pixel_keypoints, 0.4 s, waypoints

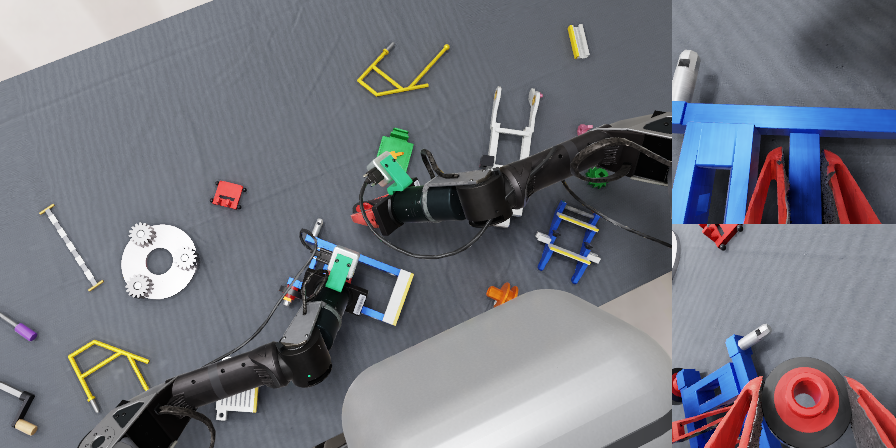R 55 -22 870, -66 3 75, 64 -50 58, 43. L 13 80 905, 25 -47 85, 93 35 -9, 16. Camera 923, 0 -23 -97

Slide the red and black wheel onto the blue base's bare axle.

R560433526509461542518459513 L489627500513569501502563499
